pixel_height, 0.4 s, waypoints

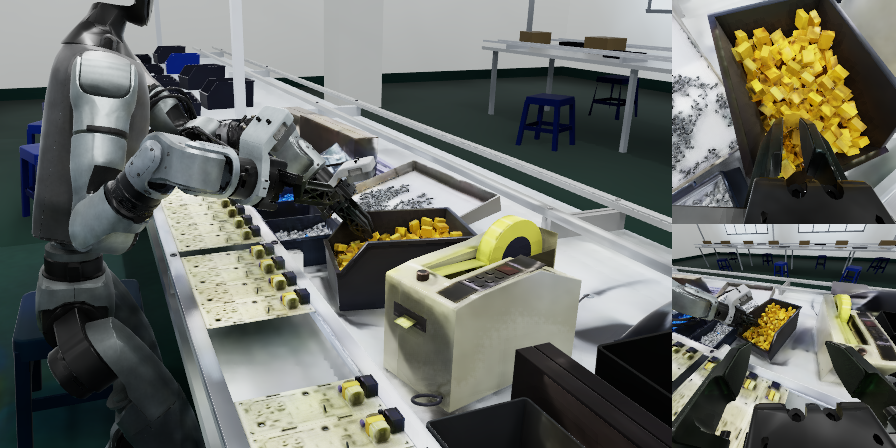R -33 234 814, 70 30 64, 67 4 -75, 82. L 55 371 1034, 70 70 -18, -24 0 -97, 16. Camera 467, 0 33 95, 100 0 0

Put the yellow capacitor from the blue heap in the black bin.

R311189234500500500500 L370237093499503499513
